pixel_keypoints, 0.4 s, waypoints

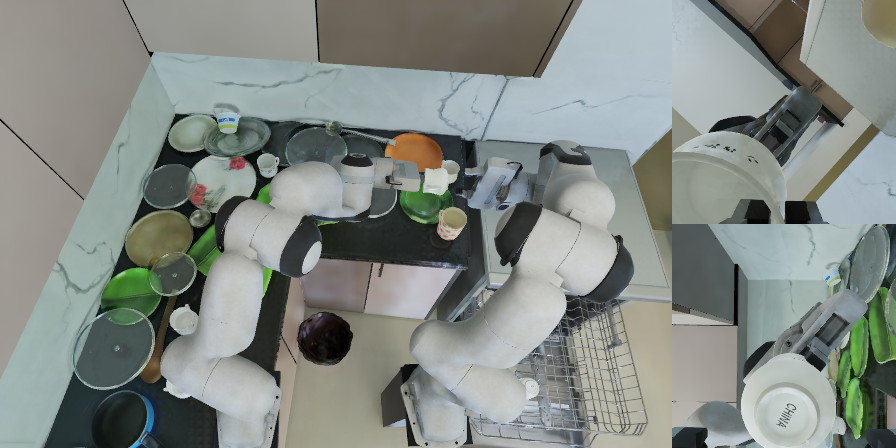R 354 -115 1126, -99 -9 6, 1 48 88, 78. L 270 -132 1163, 99 11 -9, 12 -37 92, 7. Camera 1250, -1 -48 -88

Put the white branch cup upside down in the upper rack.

R649443503609421500600452506 L552425500593430497594433503
